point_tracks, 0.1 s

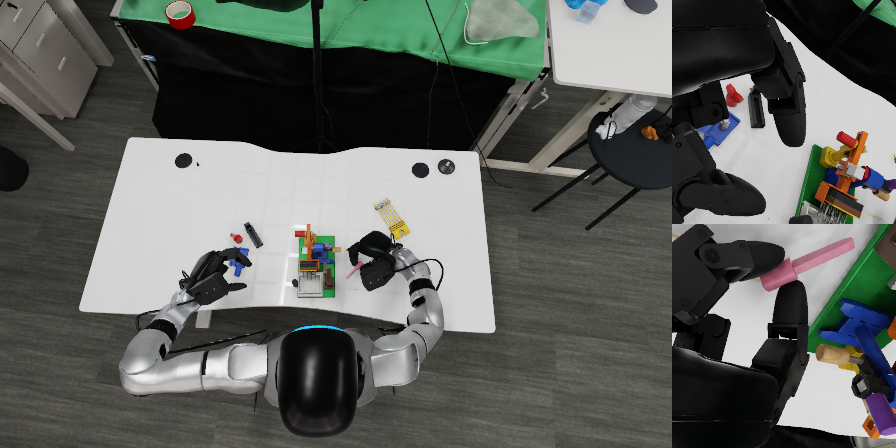R 67 117 1076, -32 57 76, -80 -59 11, 13, tips 5 76 131, 4 97 126, -42 45 65. L -229 126 928, 71 29 64, -16 95 -26, 41, tips 12 -59 128, 11 -109 133, -36 -43 61. Camera 1091, 0 -36 -93
0: (375.6, 242.4, 0.985)
1: (363.7, 268.1, 1.074)
2: (354.5, 261.1, 1.078)
3: (0.005, 0.076, 0.131)
4: (0.004, 0.097, 0.126)
5: (-0.042, 0.045, 0.065)
10: (199.0, 263.5, 0.851)
11: (241.6, 286.5, 0.920)
12: (247.1, 262.5, 0.936)
13: (0.012, -0.059, 0.128)
14: (0.011, -0.109, 0.133)
15: (-0.036, -0.043, 0.061)

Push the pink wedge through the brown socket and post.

0: (375.8, 242.5, 0.984)
1: (361.8, 266.7, 1.074)
2: (356.3, 262.4, 1.076)
10: (199.0, 263.4, 0.851)
11: (241.4, 287.7, 0.919)
12: (247.4, 261.2, 0.937)
13: (0.012, -0.060, 0.128)
14: (0.011, -0.108, 0.133)
15: (-0.036, -0.043, 0.060)
